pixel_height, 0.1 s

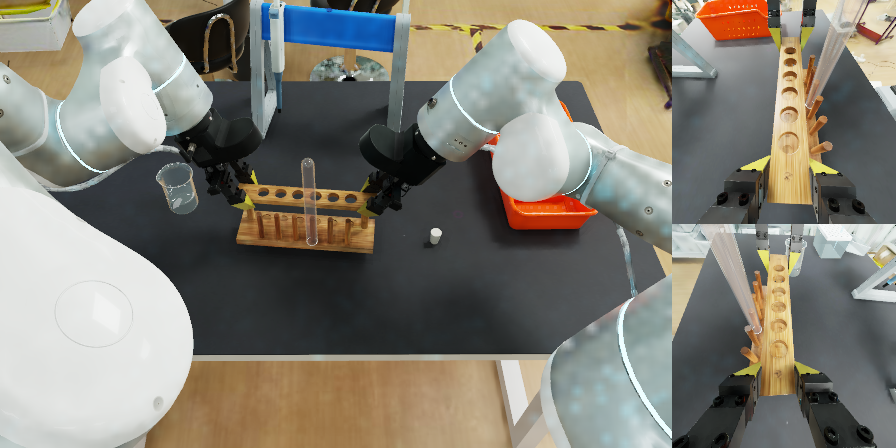R 51 732 637, -53 85 5, 10 0 100, 35. L -150 738 658, 42 91 -5, -10 -1 -100, 35. Camera 836, 0 78 63, 100 0 0

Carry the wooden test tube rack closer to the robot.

R366205096500500500465 L250198091500500500465
